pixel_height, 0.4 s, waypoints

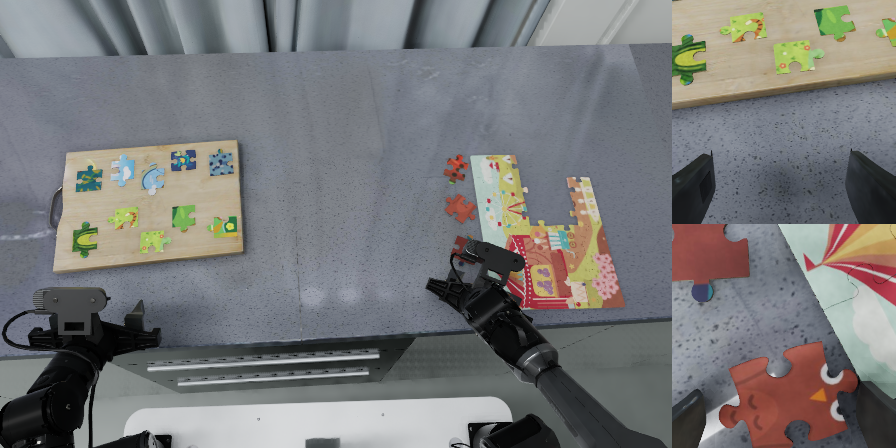R 261 846 246, 17 92 36, 92 -1 -39, 70. L -309 755 197, -3 69 72, 100 3 1, 69. Camera 859, 3 91 41, 100 -3 0

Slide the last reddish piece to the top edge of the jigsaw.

R477297056498500502501 L116309091493500498501
